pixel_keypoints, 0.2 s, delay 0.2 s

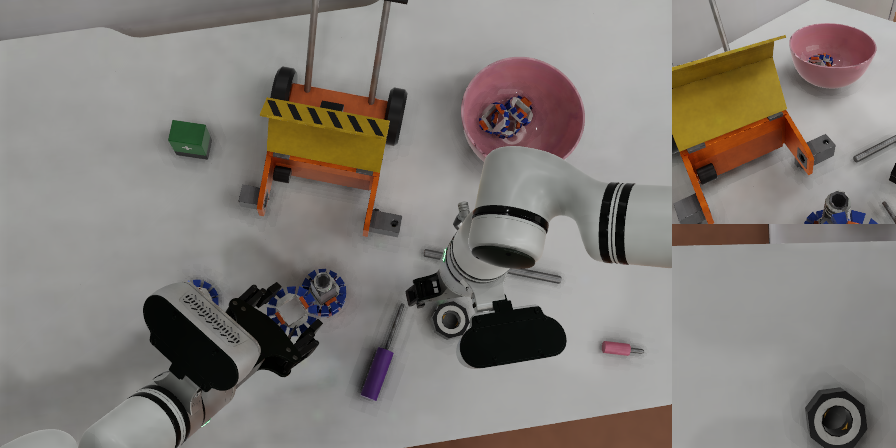R 130 81 934, -2 26 96, -98 17 -6, 58. L -50 94 833, 47 -33 82, 75 64 -17, 52. Camera 975, 0 -25 -97

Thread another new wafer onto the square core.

R628575501646592501578617501 L386716500464648504442619496
